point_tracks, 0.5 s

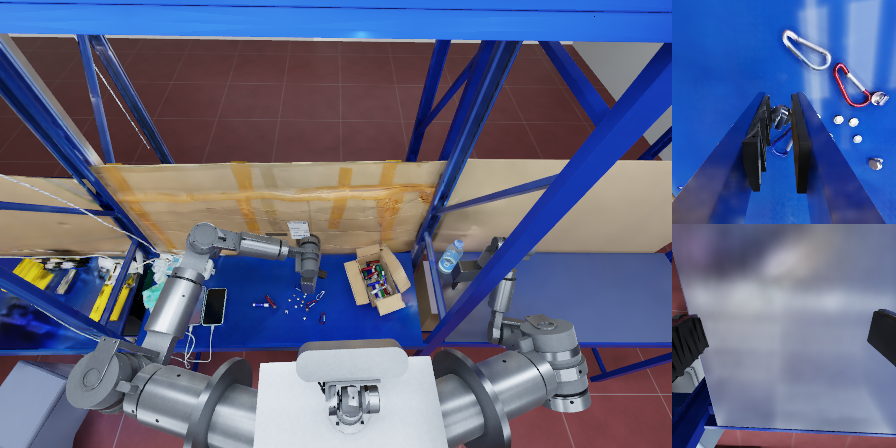R 517 244 1331, -3 59 81, 100 -4 6, 96. L -91 234 1335, -1 57 82, -14 81 -57, 11. Camera 1299, 1 -57 -82
0: (477.4, 271.3, 1.234)
1: (452.1, 286.3, 1.328)
2: (480.5, 284.8, 1.335)
10: (311.7, 268.7, 1.237)
11: (312.5, 286.3, 1.326)
12: (313.9, 279.1, 1.344)

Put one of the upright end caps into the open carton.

10: (319.4, 268.6, 1.236)
11: (321.5, 284.9, 1.329)
12: (322.4, 278.0, 1.345)
